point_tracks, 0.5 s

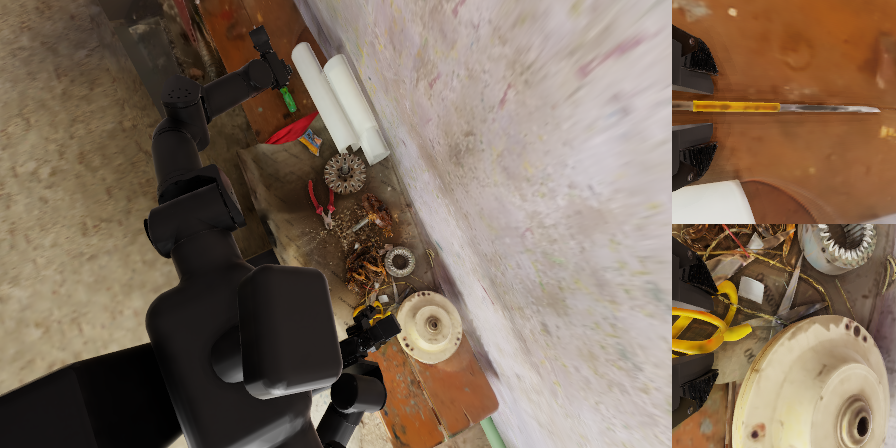R 129 292 1070, 42 -7 90, 50 85 -17, 38. L -202 -516 1233, -11 -33 94, 90 -43 -5, 27. Camera 1130, 0 -19 -98
0: (364.8, 334.4, 0.961)
1: (373.7, 311.9, 1.075)
2: (383.6, 329.2, 1.065)
10: (276.4, 73.6, 1.120)
11: (284.2, 73.0, 1.232)
12: (272.1, 79.1, 1.234)

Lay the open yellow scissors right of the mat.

0: (356.9, 328.2, 0.963)
1: (369.3, 311.2, 1.073)
2: (372.6, 317.1, 1.070)
10: (276.5, 74.0, 1.121)
11: (284.3, 73.5, 1.233)
12: (271.9, 79.7, 1.235)
